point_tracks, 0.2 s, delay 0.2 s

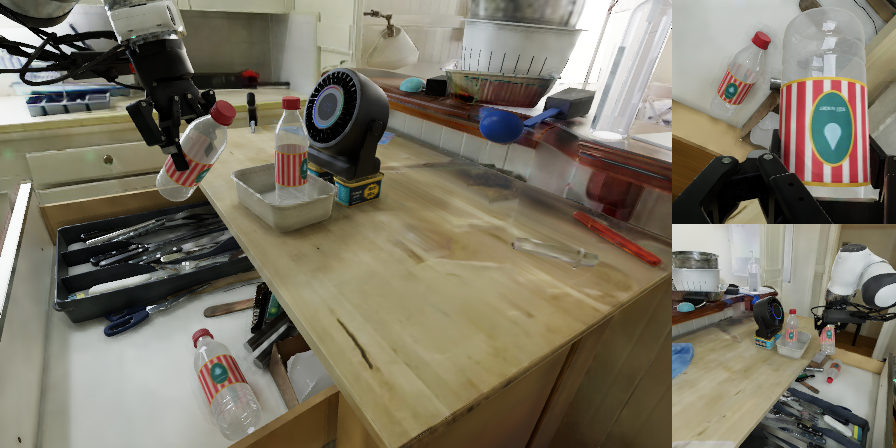R -210 -97 574, 24 92 32, 45 -40 80, 58. Camera 312, 4 -88 -47
0: (166.6, 77.5, 0.536)
1: (176.8, 167.1, 0.543)
2: (215.2, 153.6, 0.606)

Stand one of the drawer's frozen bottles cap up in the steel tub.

0: (187.3, 61.2, 0.591)
1: (227.3, 129.4, 0.596)
2: (240.8, 124.6, 0.629)
